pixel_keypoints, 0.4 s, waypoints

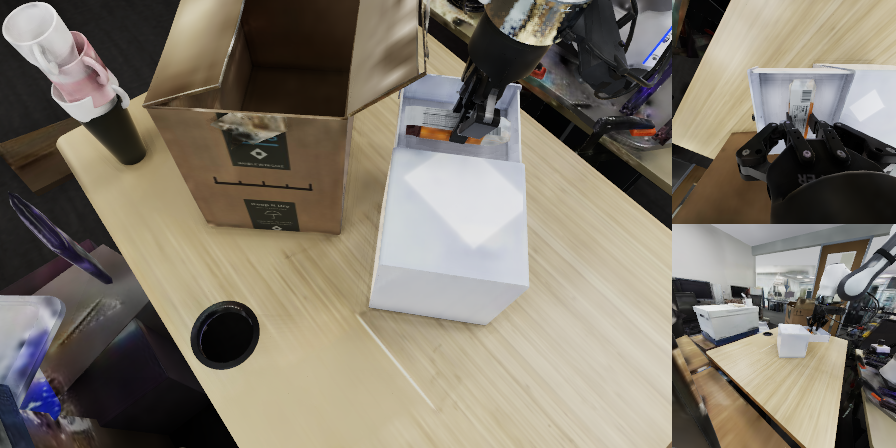R 162 -130 594, -13 44 89, -16 87 -46, 34. Camera 620, 0 -45 -89

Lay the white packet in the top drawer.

R660265540620341532618387534
